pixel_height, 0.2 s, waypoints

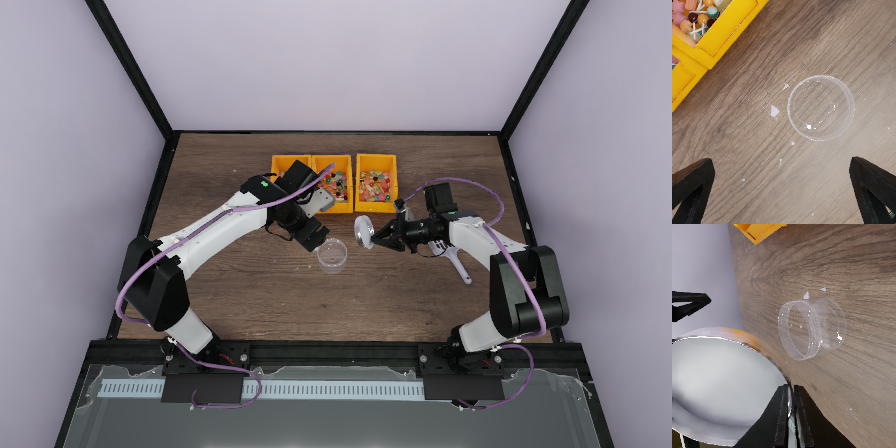R 103 824 435, -86 50 8, 50 86 -3, 3. L -66 795 447, 27 94 22, 69 -3 -72, 87. Camera 953, 0 86 50, 100 0 0

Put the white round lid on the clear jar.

R369233161503499523497 L315226171514521467501
